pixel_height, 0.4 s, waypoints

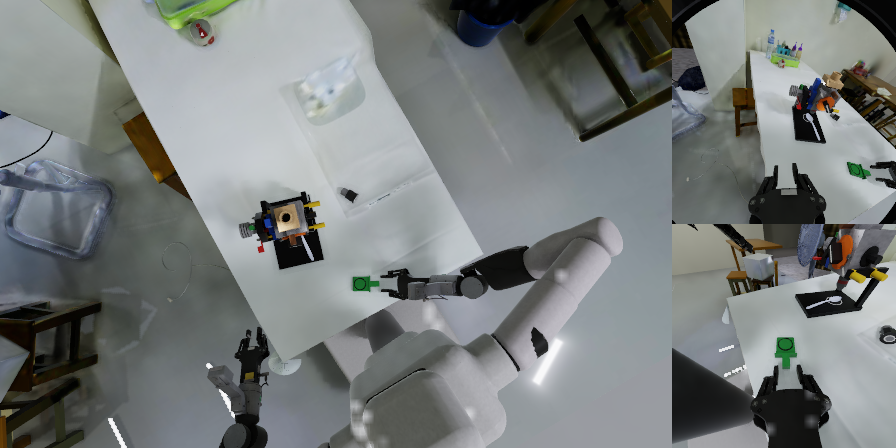R 140 1288 -107, -86 50 -1, -2 0 100, 33. L -230 1172 -232, -4 59 81, 94 -25 23, 26. Camera 1318, -1 100 5, 100 1 0

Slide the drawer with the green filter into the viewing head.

R377284015500500500499 L254334146500500500501
